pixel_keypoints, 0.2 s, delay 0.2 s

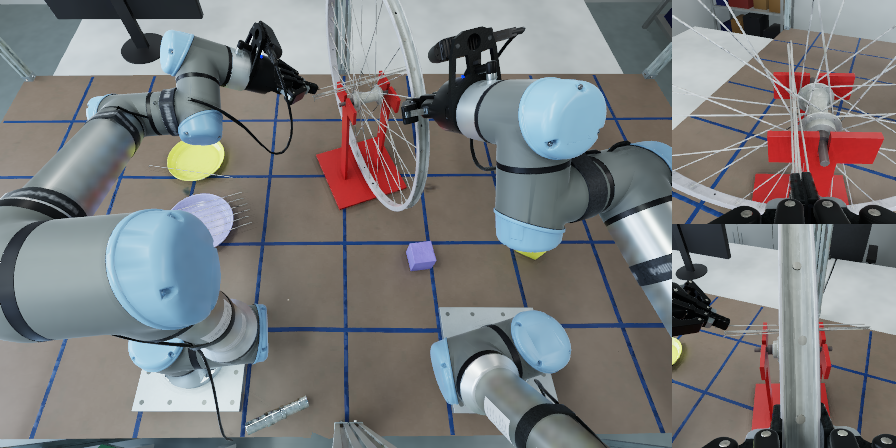R 143 -213 617, -26 -35 90, 94 -31 15, 24. L -56 -314 816, 78 -2 62, 36 83 -43, 4. Camera 942, 0 -46 -89

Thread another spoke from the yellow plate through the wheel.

R620323500576322503586317497 L433280504481302505478295502
